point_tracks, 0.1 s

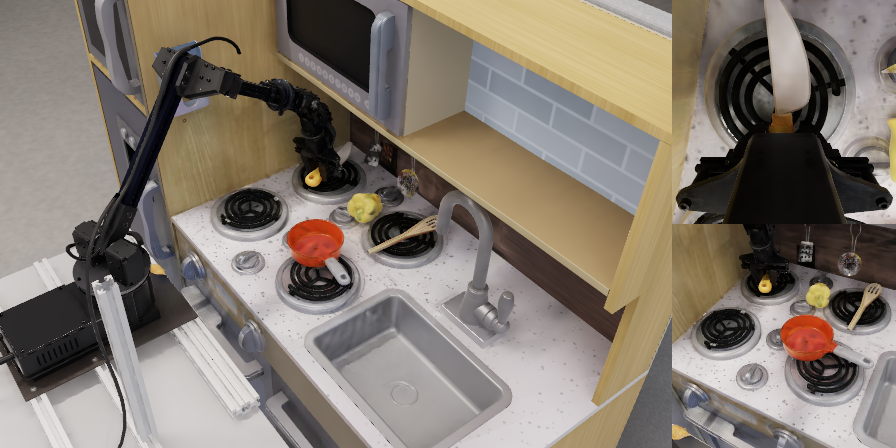R -27 -94 1323, 14 63 76, 78 41 -48, 23. Camera 832, 0 -76 -65
0: (309.5, 120.2, 1.231)
1: (311.5, 165.9, 1.333)
2: (330.4, 175.1, 1.312)

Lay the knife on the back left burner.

0: (312.5, 122.3, 1.239)
1: (315.0, 170.1, 1.337)
2: (329.4, 177.1, 1.321)
